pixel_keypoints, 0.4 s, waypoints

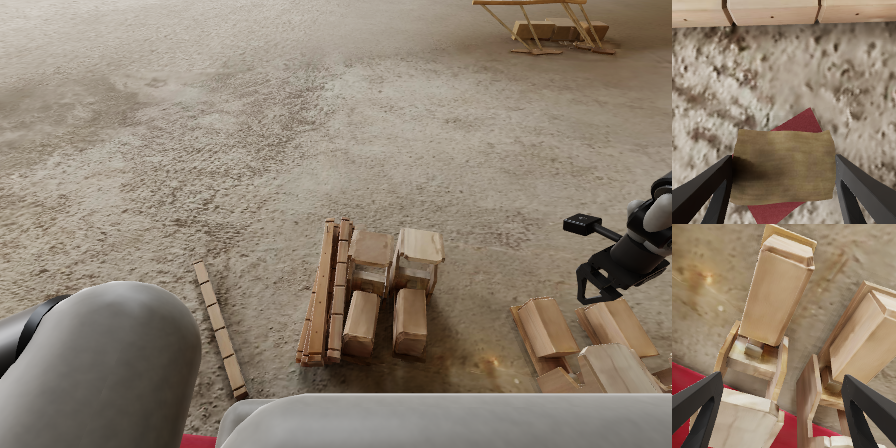R 473 120 596, 1 70 71, 91 -30 29, 74. L -361 295 676, 45 43 78, 47 63 -62, 63. Base. Camera 740, 0 -70 -71

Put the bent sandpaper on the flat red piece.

R804535500742615499779584501 L265725521327755525320705516 B500500501
